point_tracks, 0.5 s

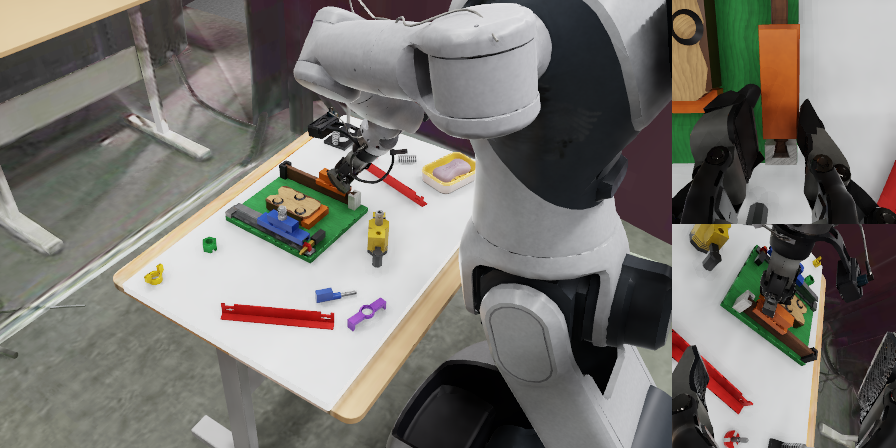R 161 -271 1386, -56 69 -45, -65 -71 -28, 108. L 13 -98 1387, -42 47 78, 59 -51 63, 23. Camera 883, 0 -77 -64
0: (435.4, 69.7, 1.440)
1: (426.3, 123.1, 1.404)
2: (390.5, 78.9, 1.369)
10: (366.7, 149.3, 1.294)
11: (347.5, 175.3, 1.401)
12: (336.1, 184.4, 1.374)

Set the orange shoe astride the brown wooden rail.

0: (435.5, 69.6, 1.440)
1: (426.5, 123.3, 1.404)
2: (390.5, 78.7, 1.368)
10: (366.4, 150.7, 1.297)
11: (344.3, 179.0, 1.396)
12: (339.0, 183.2, 1.384)
